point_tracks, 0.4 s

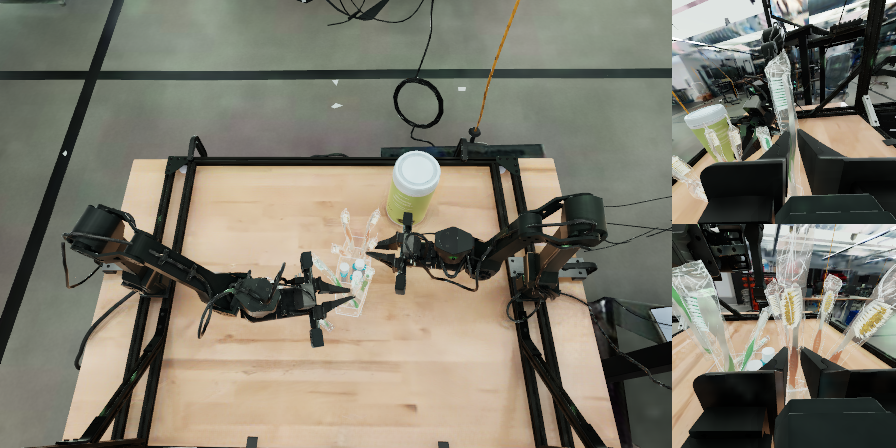R 81 59 962, -97 -9 22, 17 -92 35, 11. L 25 138 831, 98 -11 17, 15 95 -27, 7. Camera 1035, -2 -42 -91
0: (425.0, 255.3, 0.935)
1: (370.5, 256.2, 0.957)
2: (372.3, 243.3, 0.968)
10: (287.8, 302.7, 0.811)
11: (349.8, 301.1, 0.827)
12: (347.6, 287.3, 0.835)

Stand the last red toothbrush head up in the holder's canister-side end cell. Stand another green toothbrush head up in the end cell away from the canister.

0: (425.0, 256.0, 0.937)
1: (370.0, 260.5, 0.956)
2: (373.0, 240.2, 0.973)
10: (300.3, 311.0, 0.869)
11: (358.2, 305.5, 0.879)
12: (356.3, 295.9, 0.884)
